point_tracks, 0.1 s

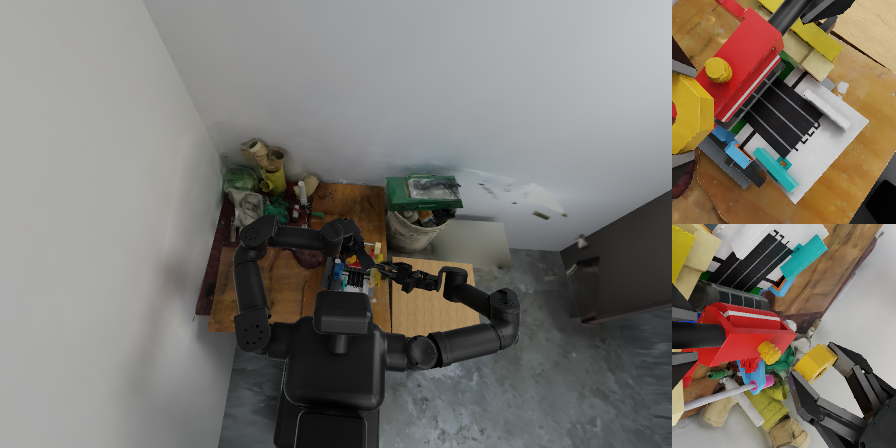R 201 186 1275, -85 -24 46, 15 -96 -23, 23. L 58 137 1229, -1 49 87, -86 44 -25, 52. Camera 1424, 2 -47 -88
0: (409.2, 275.9, 1.219)
1: (381.5, 271.5, 1.280)
2: (383.3, 262.3, 1.270)
10: (351.6, 244.5, 1.124)
11: (342.6, 260.9, 1.220)
12: (357.3, 252.8, 1.238)

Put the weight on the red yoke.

0: (409.3, 275.8, 1.219)
1: (381.5, 271.4, 1.279)
2: (383.3, 262.4, 1.270)
10: (355.6, 243.6, 1.119)
11: (348.2, 258.8, 1.217)
12: (359.5, 252.9, 1.230)
